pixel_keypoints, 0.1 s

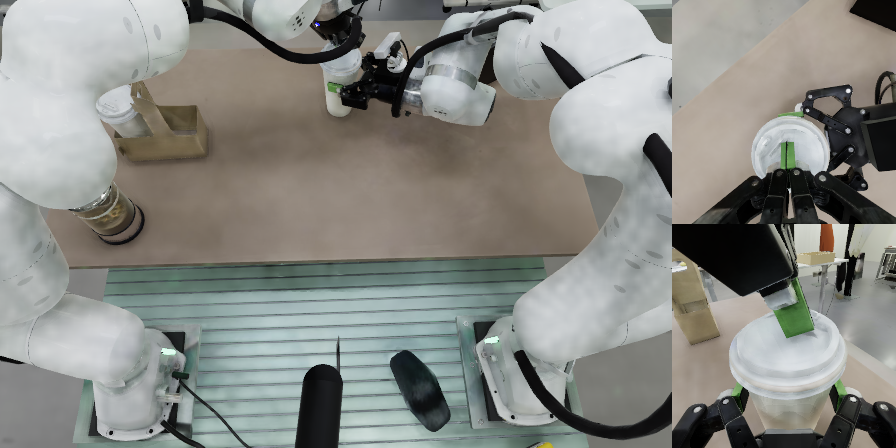R 3 -338 1007, -88 -32 34, 44 -81 38, 77. L 11 -371 944, 18 12 98, 84 50 -21, 0. Camera 886, 1 -41 -91

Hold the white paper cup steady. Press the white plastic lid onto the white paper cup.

R550293500491301499512253501 L495196511510248509499240510
